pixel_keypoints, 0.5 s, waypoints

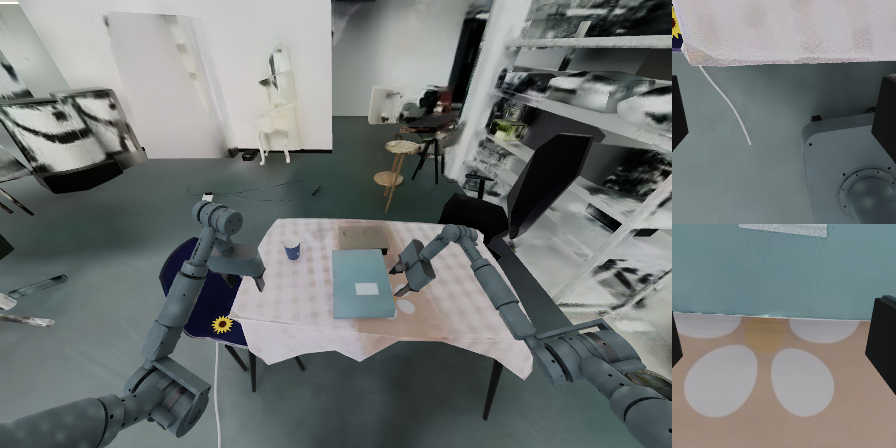R 232 227 882, -35 66 67, -5 -72 69, 88. L -278 188 715, 2 70 72, 99 10 -12, 88. Base. Camera 827, 0 -79 -61

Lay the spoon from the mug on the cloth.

R578563500563607500557570500 L399556501428593501396586501 B525496500
